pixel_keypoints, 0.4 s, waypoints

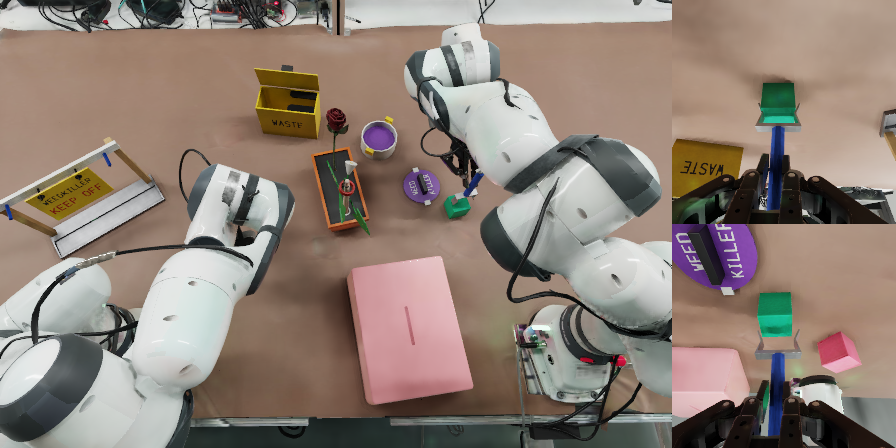R 334 -105 985, 20 89 42, 97 -25 8, 16. L -278 -87 1008, -15 -39 91, -98 19 -8, 15. Camera 1045, 0 -34 -94

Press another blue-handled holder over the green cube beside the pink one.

R631368503628440505636437504 L388481526388459524396457523
